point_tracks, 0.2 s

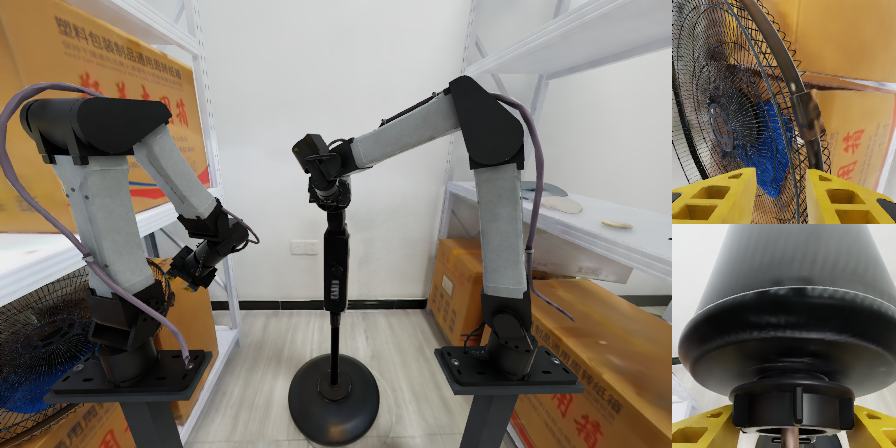R -16 -80 704, 5 9 99, 100 6 -6, 50. L -402 147 624, -74 52 42, 67 65 37, 24. Camera 1127, 2 -95 -32
0: (326.7, 186.5, 0.585)
1: (318.5, 195.8, 0.706)
2: (342.4, 197.2, 0.702)
10: (203.6, 259.8, 0.573)
11: (187.4, 285.9, 0.632)
12: (172.0, 276.2, 0.616)

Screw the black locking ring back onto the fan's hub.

0: (327.0, 186.5, 0.591)
1: (325.8, 196.1, 0.711)
2: (335.3, 196.6, 0.709)
10: (203.7, 259.9, 0.574)
11: (187.3, 286.0, 0.632)
12: (172.0, 276.4, 0.616)
